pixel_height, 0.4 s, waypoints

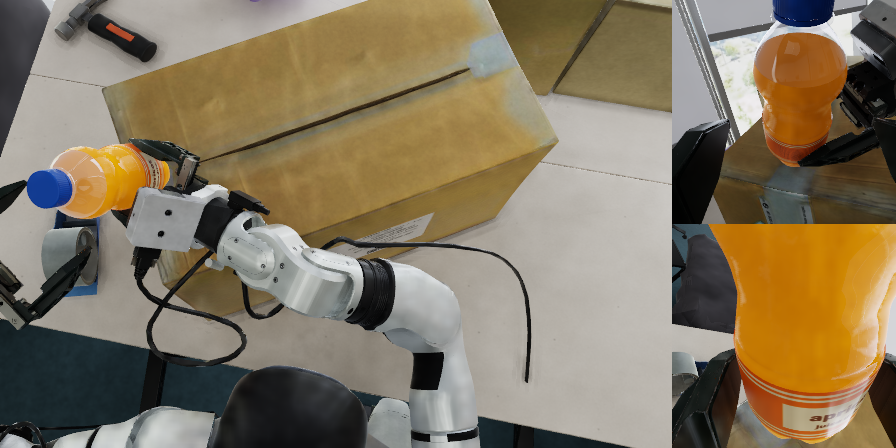R -208 569 221, -85 16 50, 38 -48 79, 64. L -261 527 159, 71 -10 69, 70 19 -69, 80. Camera 919, 0 96 29, 100 0 0

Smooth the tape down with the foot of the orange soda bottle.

R128176352500500500459 L100176394500501500501
